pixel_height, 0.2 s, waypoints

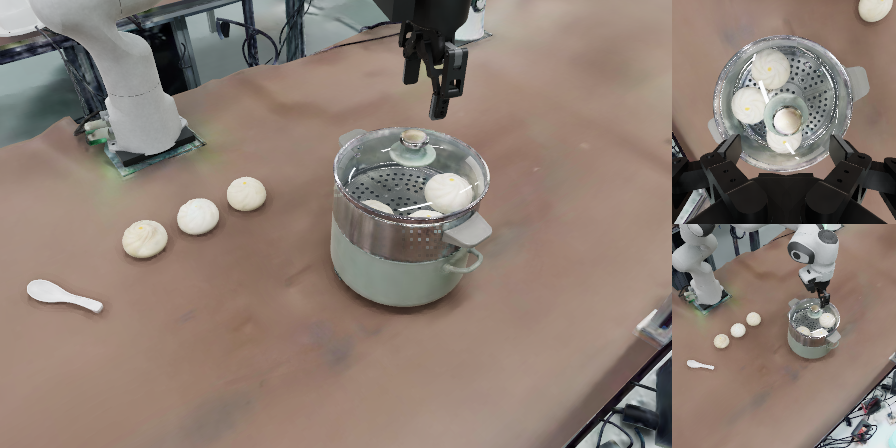R 124 367 597, 0 100 0, -29 0 96, 85. Camera 718, 1 72 69, 100 -1 0

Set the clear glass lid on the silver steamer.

done
